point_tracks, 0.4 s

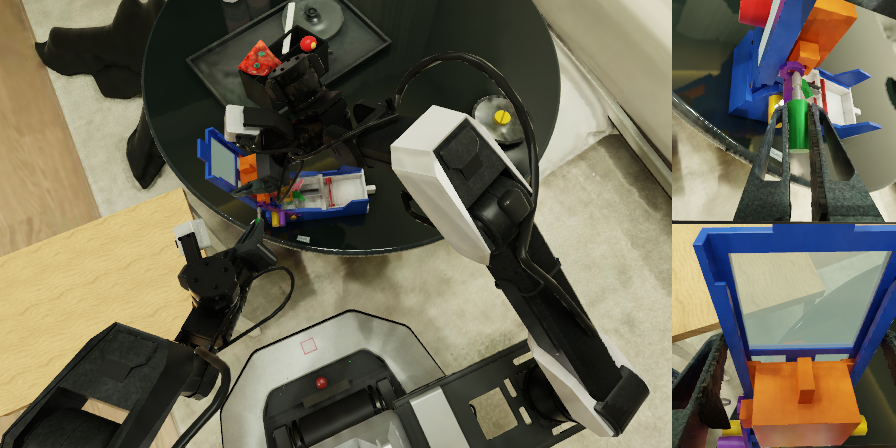R -157 -92 647, -86 26 44, -11 -93 34, 84. L -128 5 666, 20 -73 65, 79 -28 -55, 13. Camera 742, 0 -34 -94
0: (299.3, 139.8, 0.595)
1: (238.6, 196.1, 0.630)
2: (236.6, 138.2, 0.665)
10: (231.0, 288.1, 0.588)
11: (264.8, 224.3, 0.657)
12: (251.2, 229.7, 0.675)

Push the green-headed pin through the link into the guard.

0: (299.5, 139.9, 0.595)
1: (238.5, 192.4, 0.632)
2: (236.9, 141.5, 0.663)
10: (231.3, 288.4, 0.590)
11: (262.3, 226.2, 0.664)
12: (254.0, 229.5, 0.675)
